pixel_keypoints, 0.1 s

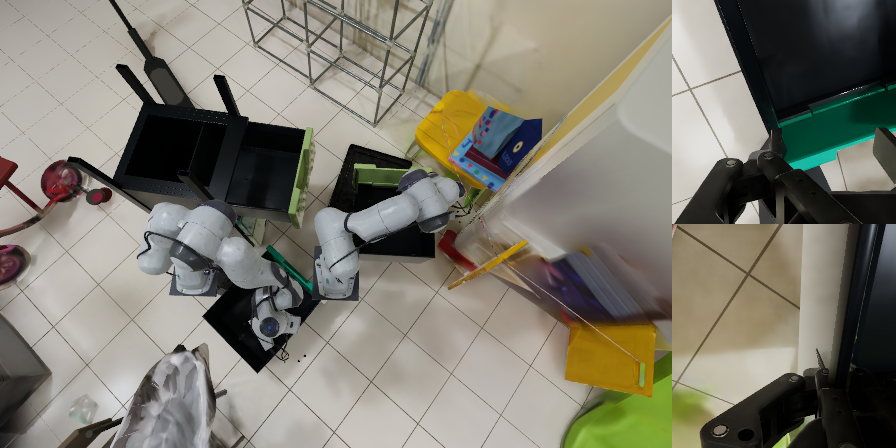R 480 -103 1763, -11 13 99, -99 -9 -10, 5. L -227 401 1475, 0 16 99, -53 -84 13, 68. Camera 1944, 0 -32 -95

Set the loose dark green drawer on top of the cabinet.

R601462506593468505591467506 L445652528446631527458659525
